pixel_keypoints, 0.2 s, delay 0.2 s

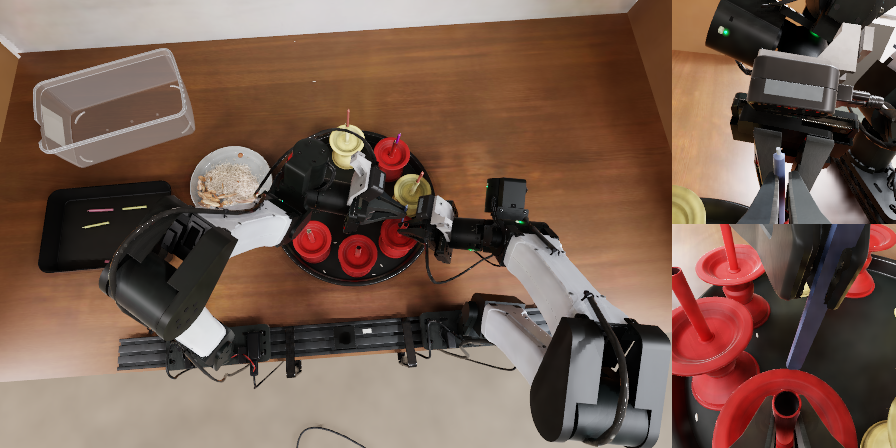R 132 9 733, -87 -8 48, 25 -92 31, 10. L 110 -25 674, 98 21 5, -16 87 -46, 3. Camera 812, -1 -29 -96

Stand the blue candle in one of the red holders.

R634515500567516501570498499 L499460493566488495566474491
